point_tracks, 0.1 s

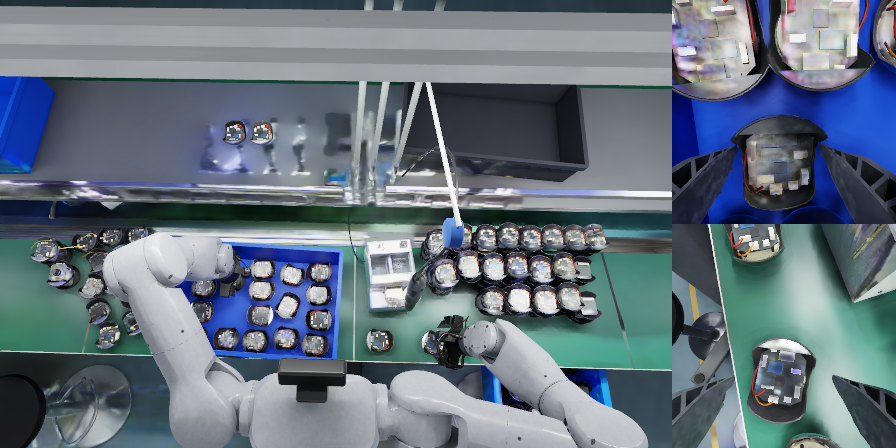R 295 341 1138, -31 26 92, 24 -91 34, 79. L -325 178 1250, 1 35 94, -7 93 -35, 70. Camera 1254, -1 -35 -94
0: (462.8, 342.4, 1.028)
1: (435.3, 359.3, 1.121)
2: (440.4, 324.7, 1.154)
10: (223.5, 270.9, 1.138)
11: (231.8, 294.1, 1.234)
12: (236.3, 266.1, 1.266)

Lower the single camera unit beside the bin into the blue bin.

0: (468.3, 343.7, 1.027)
1: (440.0, 359.8, 1.121)
2: (447.1, 325.3, 1.154)
10: (223.6, 270.9, 1.138)
11: (231.9, 293.9, 1.235)
12: (236.3, 266.3, 1.266)
